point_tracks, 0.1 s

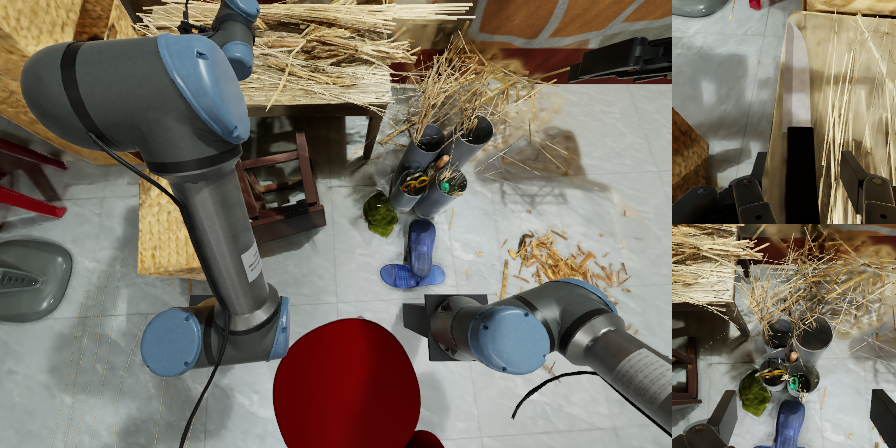R 368 -207 388, -3 -29 96, 100 -2 3, 88. L -412 -413 849, -67 28 69, -16 -96 23, 51. Camera 1183, 1 -24 -97
0: (718.9, 46.6, 0.273)
1: (564.8, 74.2, 0.387)
2: (640.7, 74.2, 0.389)
10: (214.0, 60.0, 0.766)
11: (199.0, 77.3, 0.857)
12: (200.0, 97.1, 0.840)

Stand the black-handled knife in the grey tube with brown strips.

10: (214.3, 62.1, 0.771)
11: (199.3, 79.2, 0.863)
12: (200.3, 98.7, 0.846)
